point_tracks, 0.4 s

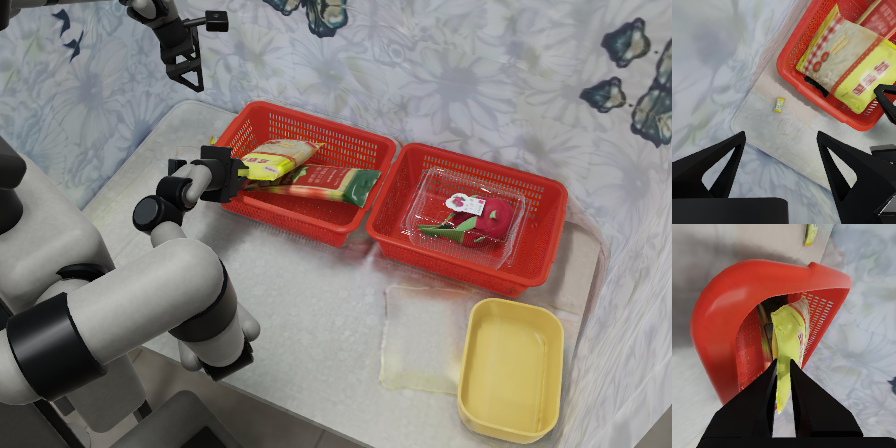R -180 -101 1324, 48 -11 87, 5 -99 -15, 14. L -280 -304 1375, 31 58 76, 19 74 -64, 89. Camera 1101, 0 -61 -79
0: (203.3, 175.1, 1.219)
1: (243.0, 181.0, 1.327)
2: (243.5, 163.3, 1.321)
10: (167.6, 25.7, 1.284)
11: (198.6, 89.8, 1.339)
12: (195.4, 57.4, 1.410)

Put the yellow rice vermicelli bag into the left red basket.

0: (205.2, 163.9, 1.219)
1: (241.7, 185.1, 1.328)
2: (245.3, 152.6, 1.324)
10: (167.6, 25.8, 1.284)
11: (198.6, 89.9, 1.340)
12: (195.4, 57.4, 1.410)
